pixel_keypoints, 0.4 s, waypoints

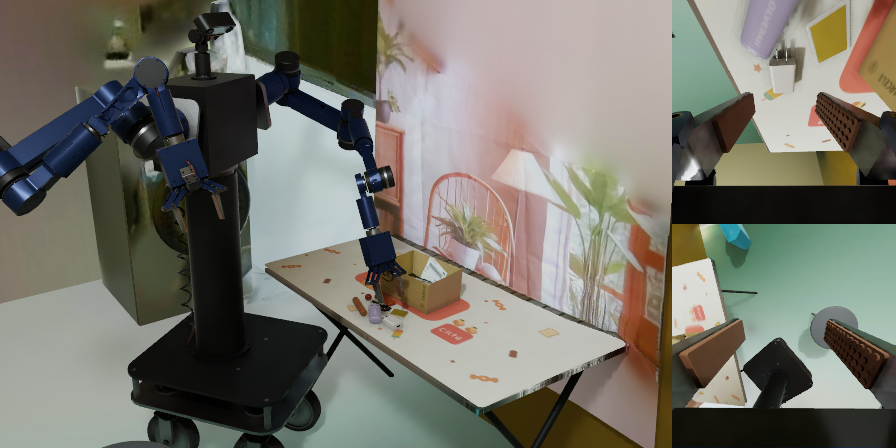R -279 4 1367, 27 93 24, -87 35 -36, 75. L 153 204 1806, 26 97 -2, 84 -22 50, 61. Camera 897, 0 -94 -34

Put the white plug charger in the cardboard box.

R350422500 L546581509566638505546648507
